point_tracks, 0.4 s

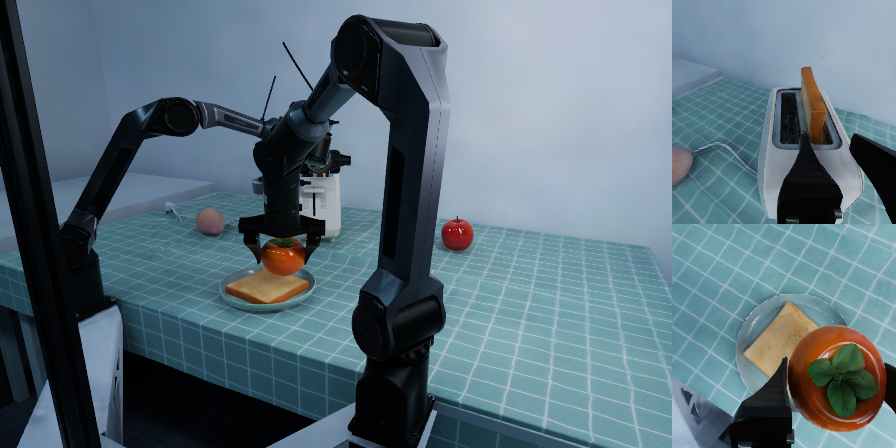R -94 55 791, -6 73 68, 100 3 5, 77. L -39 -142 1075, -1 4 100, 100 -1 1, 44. Camera 371, 0 -96 -29
0: (281.9, 203.9, 0.709)
1: (256.5, 253.9, 0.789)
2: (310.5, 255.2, 0.794)
10: (318.4, 156.2, 0.955)
11: (333.2, 165.8, 1.076)
12: (307.0, 166.0, 1.075)

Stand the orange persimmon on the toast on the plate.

0: (268.1, 208.5, 0.725)
1: (248.5, 258.8, 0.803)
2: (297.5, 258.5, 0.808)
10: (318.4, 156.2, 0.955)
11: (333.2, 165.8, 1.076)
12: (306.9, 166.0, 1.075)
